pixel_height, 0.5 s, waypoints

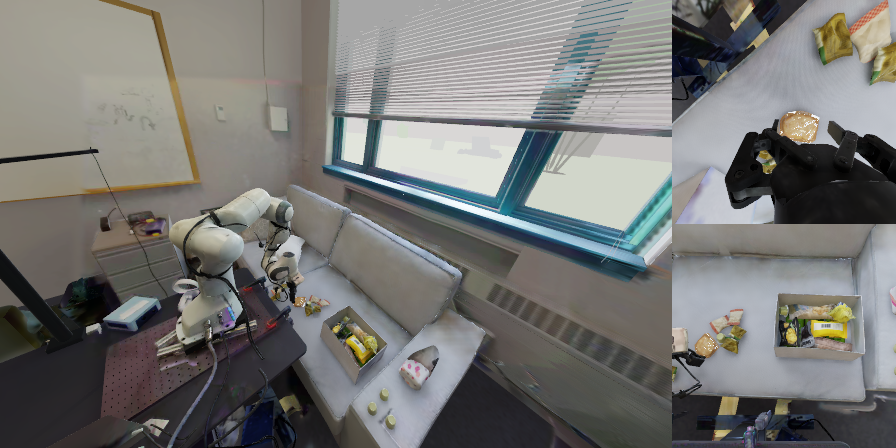R -207 1022 934, 6 100 0, -7 0 100, 82. Camera 1075, 3 45 89, 100 -6 0

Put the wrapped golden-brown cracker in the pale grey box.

R293299033500506501500
